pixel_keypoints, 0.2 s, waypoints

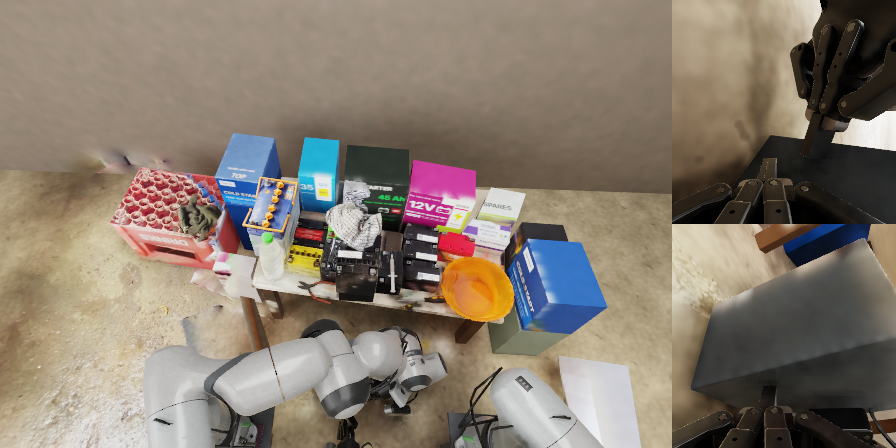R 32 622 1284, -5 -64 77, 34 -74 -59, 0. L 62 613 1321, -79 51 35, -57 -39 -72, 0. Camera 1490, -1 -55 -83

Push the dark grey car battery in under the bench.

R506826514503770508504768512 L542738499511755500514755500
